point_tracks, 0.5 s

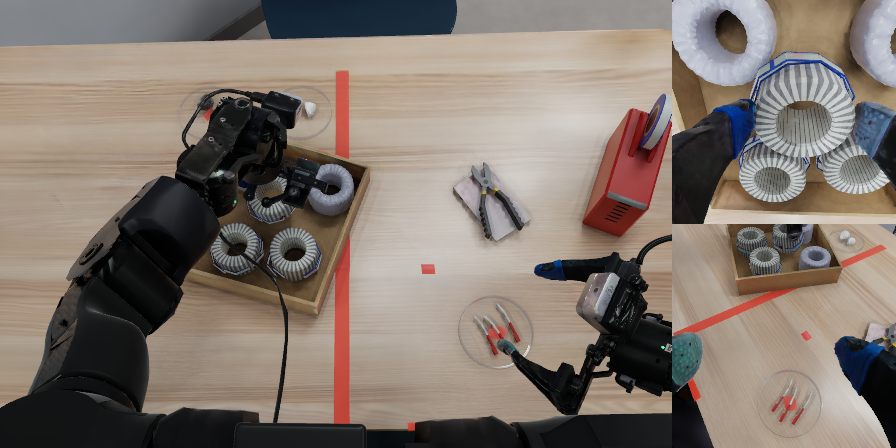R 192 86 686, -77 -26 58, 51 -80 32, 84. L -86 -46 891, 5 26 96, 94 31 -13, 62. Camera 865, -3 -39 -92
0: (644.0, 350.3, 0.616)
1: (500.7, 351.2, 0.669)
2: (543.4, 265.9, 0.703)
10: (256.3, 157.5, 0.776)
11: (299.9, 198.9, 0.886)
12: (243.1, 180.3, 0.897)

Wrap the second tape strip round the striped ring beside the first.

0: (644.0, 350.2, 0.616)
1: (500.8, 351.1, 0.670)
2: (543.4, 265.7, 0.703)
10: (258.3, 167.4, 0.791)
11: (304.0, 209.9, 0.900)
12: (240.2, 188.8, 0.913)
